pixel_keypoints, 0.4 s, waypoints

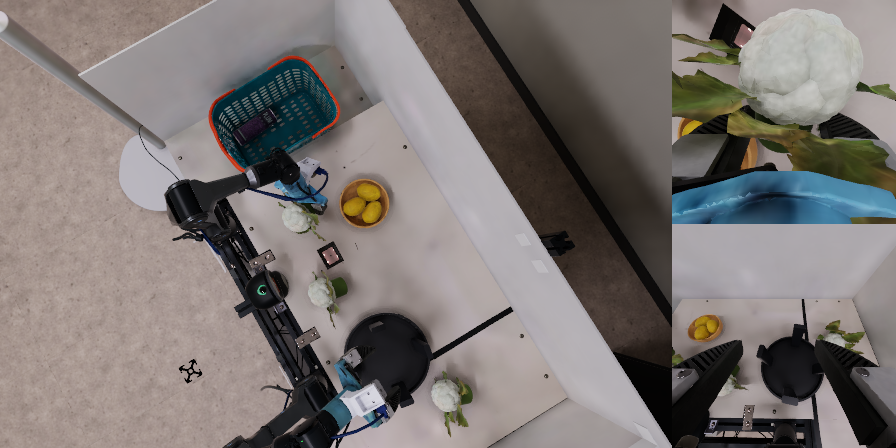R 111 350 1093, 65 -36 67, 53 85 -7, 96. L -81 -53 1373, 21 38 90, -86 -36 35, 59. Camera 1597, 0 -10 -99

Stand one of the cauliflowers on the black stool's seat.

R515765500 L457416474473447463484444471
